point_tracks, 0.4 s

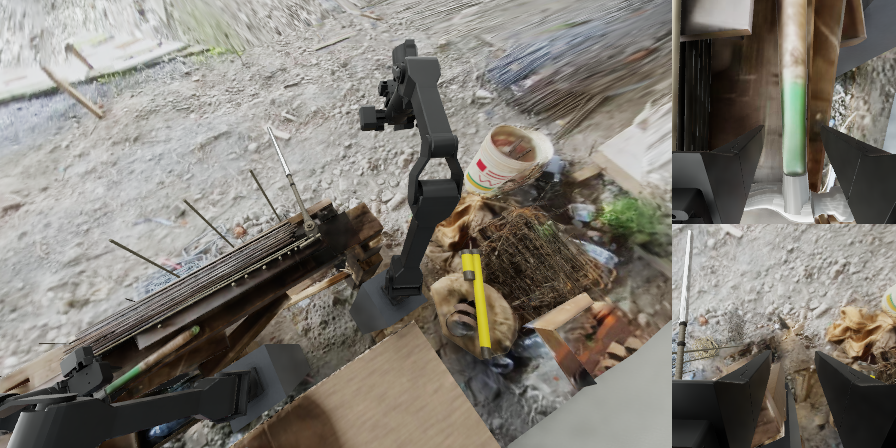R 154 -282 731, -4 6 100, 100 -8 5, 39. L -537 388 611, 23 27 94, 60 72 -35, 52. Camera 747, 1 -44 -90
0: (400.2, 107.0, 0.612)
1: (378.2, 129.4, 0.730)
2: (397.8, 128.1, 0.733)
10: (56.8, 400.5, 0.498)
11: (123.6, 395.0, 0.598)
12: (115.0, 367.4, 0.623)

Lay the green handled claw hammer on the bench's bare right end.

0: (400.2, 107.0, 0.612)
1: (378.3, 129.4, 0.730)
2: (397.9, 128.1, 0.733)
10: (60.4, 399.6, 0.503)
11: (122.8, 384.0, 0.612)
12: (120.4, 376.5, 0.619)
